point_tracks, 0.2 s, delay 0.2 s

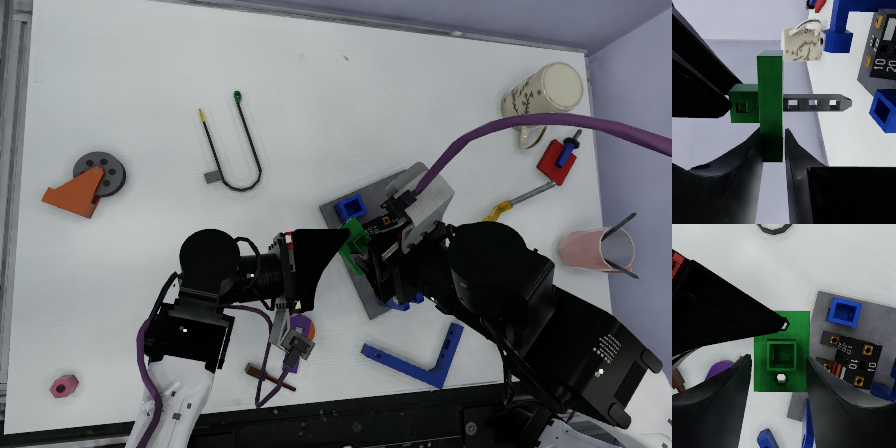R 43 31 501, -65 -42 63, 73 -57 38, 40. L 3 23 532, 94 -7 35, -33 20 92, 14. Camera 700, 23 -12 -97
0: (448.0, 298.9, 0.426)
1: (353.0, 262.1, 0.490)
2: (385.5, 234.5, 0.513)
10: (248.9, 249.7, 0.490)
11: (334.5, 243.1, 0.548)
12: (342.9, 239.1, 0.516)

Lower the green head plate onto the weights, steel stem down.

0: (443.1, 295.1, 0.431)
1: (350.0, 259.3, 0.496)
2: (382.7, 232.2, 0.518)
10: (249.0, 249.8, 0.490)
11: (336.3, 242.4, 0.541)
12: (341.2, 240.1, 0.523)
